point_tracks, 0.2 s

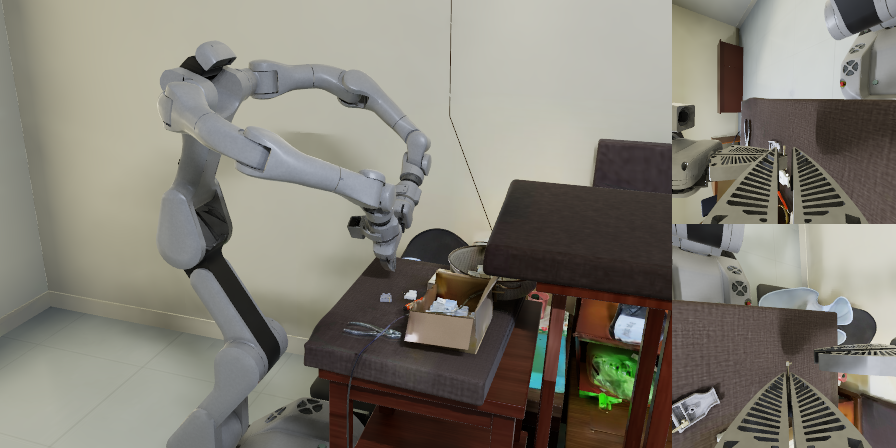R 157 121 1910, 18 57 80, 33 -80 50, 1. L 148 80 1952, -30 81 -50, 18 57 80, 17. Camera 823, 0 -94 -34
0: (386.2, 243.6, 1.814)
1: (390.4, 270.2, 1.904)
2: (392.6, 263.8, 1.915)
10: (398.0, 218.4, 2.013)
11: (388.1, 255.2, 1.967)
12: (386.6, 248.4, 1.938)

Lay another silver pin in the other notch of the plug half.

0: (384.4, 243.8, 1.807)
1: (389.4, 271.8, 1.894)
2: (392.1, 266.1, 1.904)
10: (401.2, 208.1, 2.031)
11: (391.5, 244.4, 1.986)
12: (390.1, 237.4, 1.956)
